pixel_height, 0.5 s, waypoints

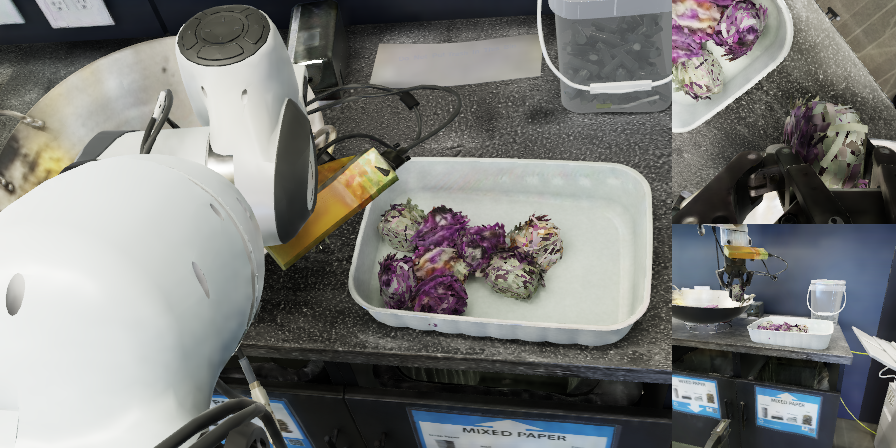R -195 681 534, -10 97 21, -80 5 -60, 42. Camera 873, -17 78 61, 98 21 0

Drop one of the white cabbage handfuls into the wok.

R149191186523520512459
